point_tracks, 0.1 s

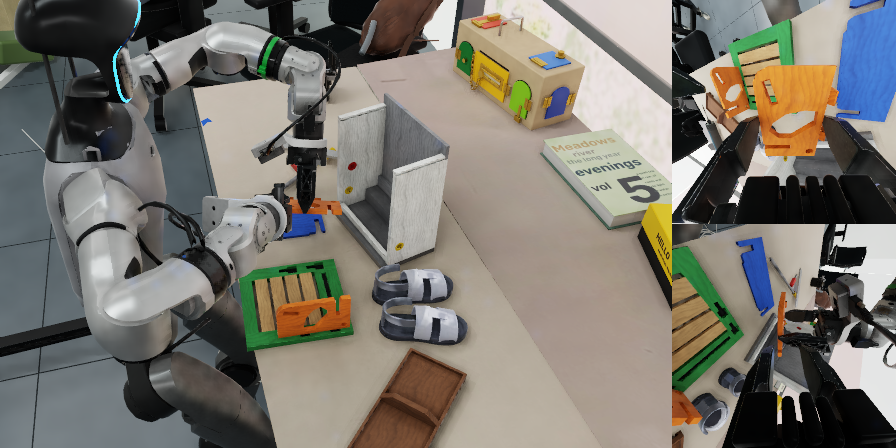R -78 -19 931, 18 -13 97, 3 -99 -14, 28. L -51 -36 1022, -6 97 24, -7 -25 97, 66. Camera 767, 0 -75 -67
0: (258.5, 222.0, 0.814)
1: (282.7, 227.4, 0.934)
2: (283.2, 195.4, 0.927)
10: (308.4, 127.7, 0.993)
11: (304.3, 196.6, 1.064)
12: (305.3, 207.7, 0.981)

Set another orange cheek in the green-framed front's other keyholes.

0: (258.7, 221.9, 0.813)
1: (282.9, 227.5, 0.934)
2: (283.4, 195.2, 0.927)
10: (310.0, 123.9, 0.983)
11: (306.8, 199.1, 1.020)
12: (310.5, 201.8, 0.976)
